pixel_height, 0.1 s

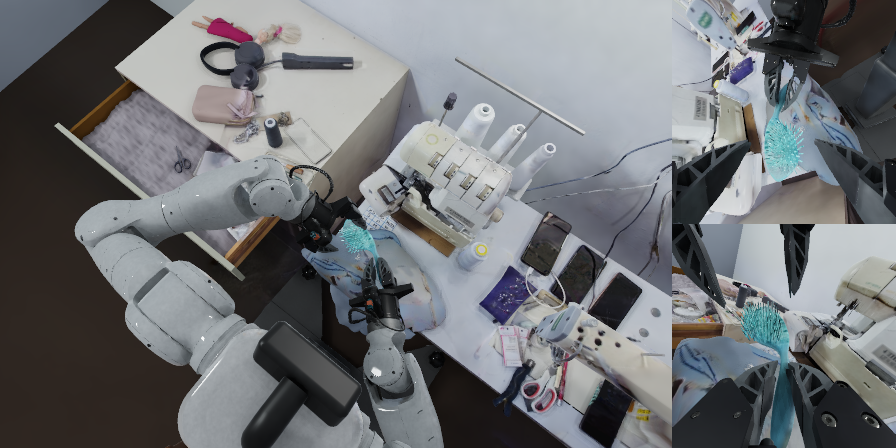R 97 947 205, -5 34 94, 90 -40 19, 15. L 28 894 255, 60 78 -18, -75 48 -46, 78. Camera 1044, 0 95 31, 100 0 0

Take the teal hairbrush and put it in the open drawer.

R377264098500500500485 L351238135500500500501
